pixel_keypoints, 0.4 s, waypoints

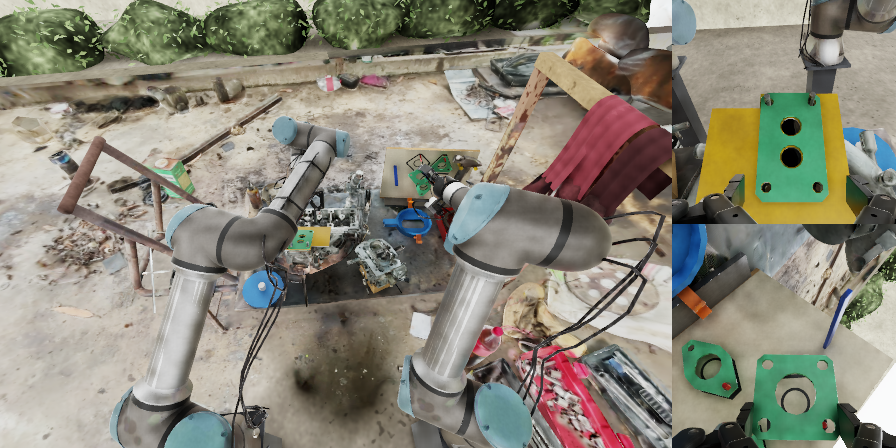R 327 -182 1054, -23 -49 84, -67 -54 -50, 70. L -112 -6 966, 0 100 3, -100 0 4, 82. Camera 924, -2 -63 -77

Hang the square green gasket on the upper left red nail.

R605439511591427500585414520 L467443500453497500481497500
